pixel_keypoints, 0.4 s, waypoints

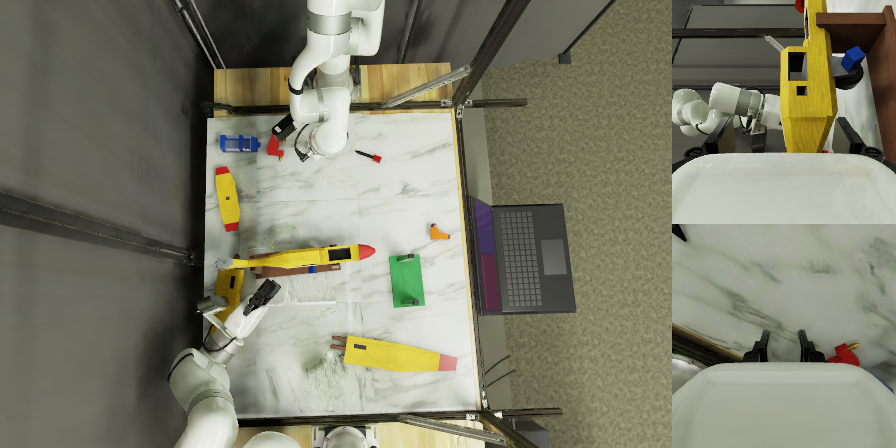R -64 -236 1285, -18 -12 98, -75 65 -6, 27. L -161 155 1132, 63 -77 13, 0 17 99, 84. Camera 1284, 0 -17 -98

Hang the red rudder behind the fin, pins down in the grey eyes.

R457378511469387511451394513 L409642500442589503436587496
